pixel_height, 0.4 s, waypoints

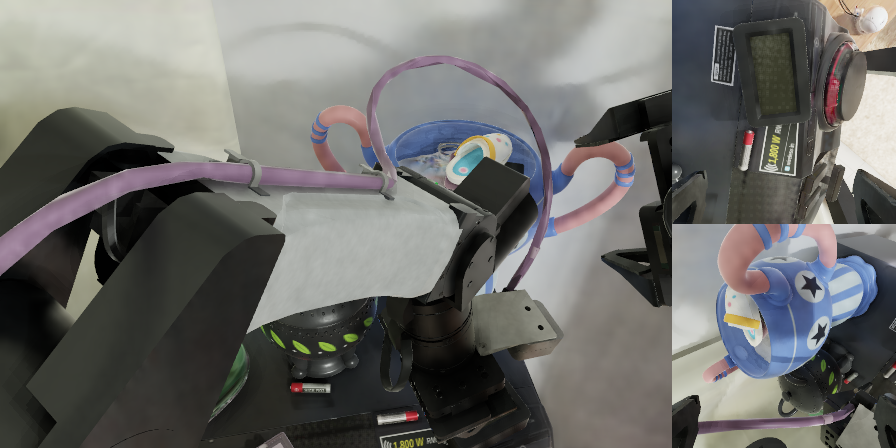R 199 365 351, -39 68 62, 24 73 -64, 89. L 85 536 281, 18 98 5, 33 -1 -94, 75. Camera 652, -2 74 67, 100 3 0

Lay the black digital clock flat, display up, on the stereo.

done
